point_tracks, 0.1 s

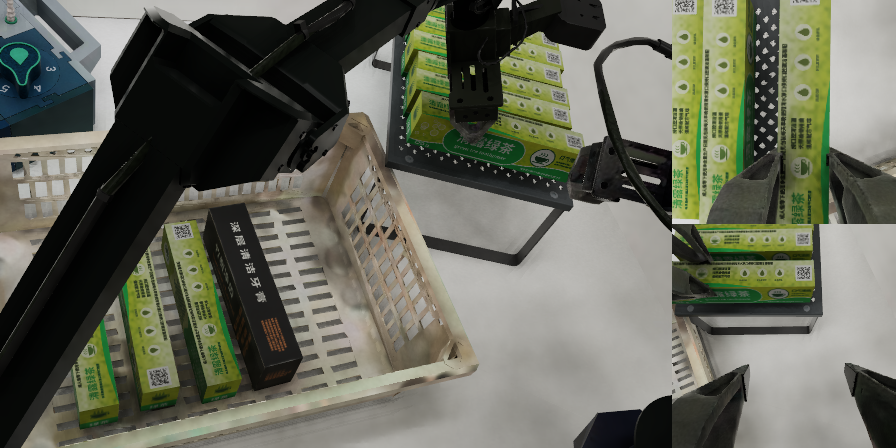R 249 -30 671, -16 -4 99, 96 21 16, 69. L 140 -108 779, 16 57 81, -6 82 -57, 26. Camera 713, 26 -56 -78
0: (699.5, 190.1, 0.552)
1: (568.9, 179.4, 0.664)
2: (659.1, 201.4, 0.678)
10: (468.6, 29.8, 0.683)
11: (471.7, 136.6, 0.766)
12: (469.7, 103.7, 0.792)

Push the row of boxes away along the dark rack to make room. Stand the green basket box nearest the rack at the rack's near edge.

0: (699.6, 190.1, 0.552)
1: (568.9, 179.3, 0.664)
2: (659.1, 201.2, 0.678)
10: (468.9, 43.6, 0.693)
11: (471.0, 138.0, 0.784)
12: (470.4, 123.8, 0.796)
